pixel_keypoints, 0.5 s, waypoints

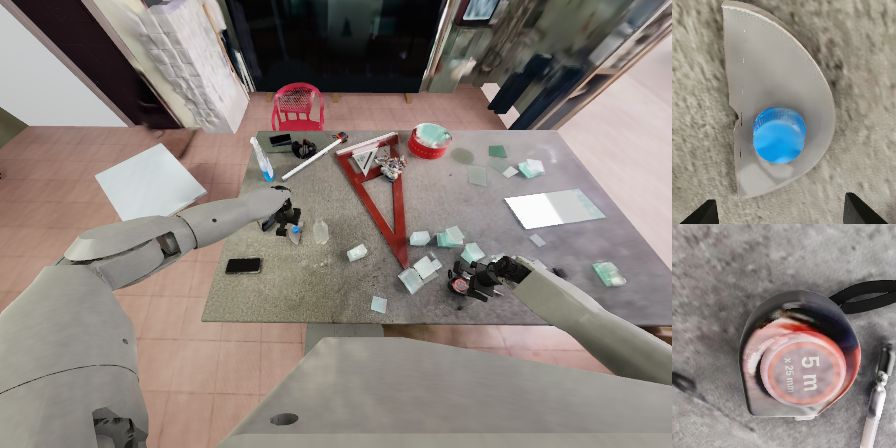R 531 238 750, 0 48 88, 46 -78 42, 89. L -210 -3 889, -1 47 88, -99 -12 6, 49. Base. Camera 884, 0 -47 -88

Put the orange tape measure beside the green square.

R646582581625612566628573571 L450479500448498501464500500 B500500500
